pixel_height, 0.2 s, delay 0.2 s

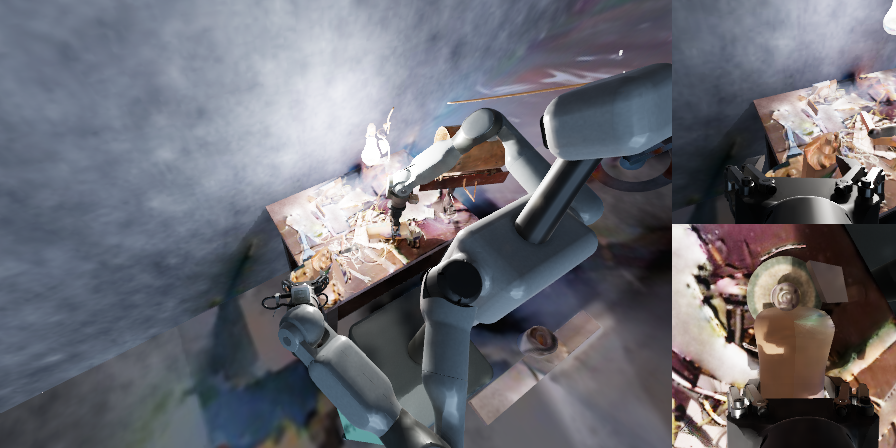R 269 1173 790, 0 99 -12, -3 -12 -99, 72. L -91 839 420, -9 59 80, 99 -3 13, 89. Camera 1192, 0 81 58, 100 0 0

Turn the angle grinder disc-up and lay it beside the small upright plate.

R390231034500500501459
